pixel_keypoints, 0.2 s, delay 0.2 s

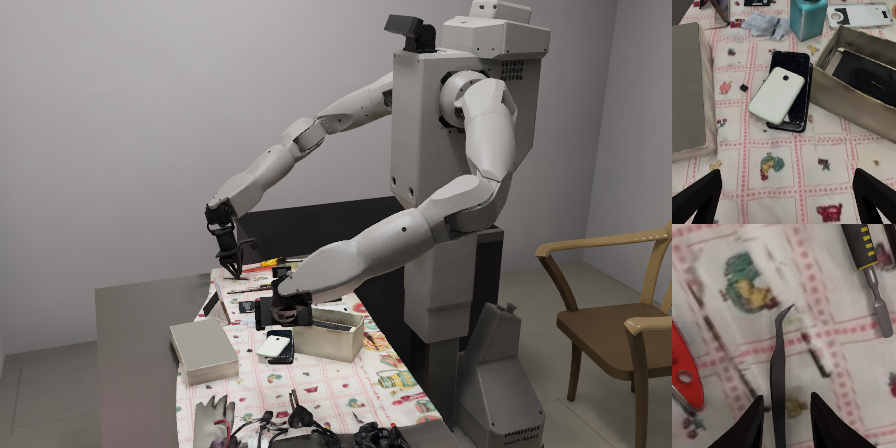R -319 160 2150, 26 92 30, -12 34 -93, 29. L -124 222 1539, -11 37 92, 99 -5 14, 81. Camera 913, 0 -94 -34

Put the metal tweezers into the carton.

R392528503404576497402580510 L450624501470641501424646501
